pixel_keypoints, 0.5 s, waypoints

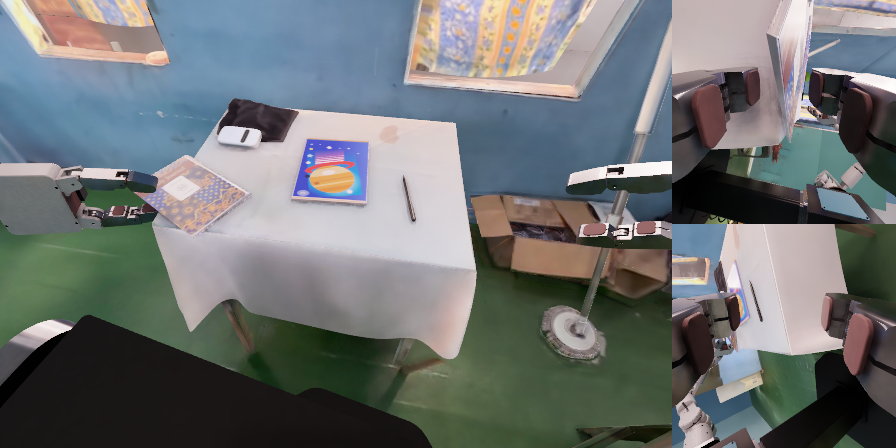R 420 -23 550, -68 2 73, 47 78 42, 101. L -394 -58 702, 96 -5 28, 18 -68 -71, 64. Base. Head 19 50. Camera 503, 0 -65 -76

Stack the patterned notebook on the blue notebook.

R844475499737437500747520500 L258461499320454532323464468 B500500501 E500500
